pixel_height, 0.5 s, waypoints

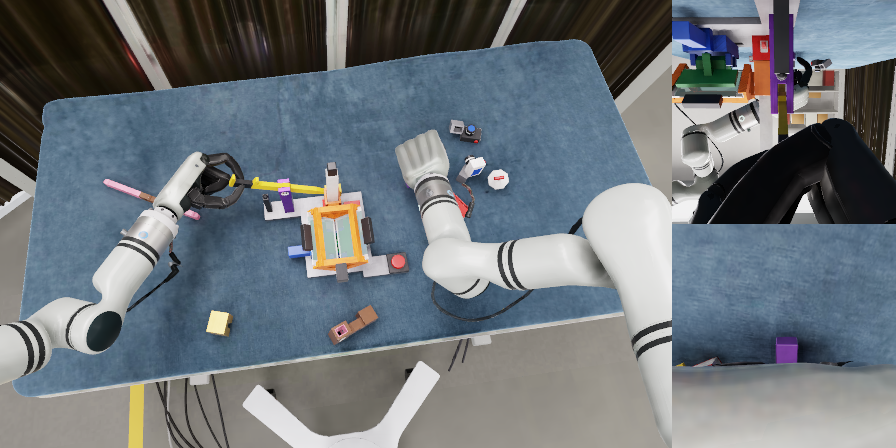R 161 746 379, 0 100 0, -31 0 95, 25, tips -17 97 108, -35 119 134, -30 86 77, -42 86 60, -61 81 54. L -151 639 316, 97 17 14, -14 -1 99, 7, tips 7 96 104, 32 107 136, 31 83 84, 45 84 67, 61 81 58. Camera 760, 0 93 36, 100 0 0

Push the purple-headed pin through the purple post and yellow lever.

R418181007500500500508t500500500i500500500r500500500 L245184122500500500493t500500500
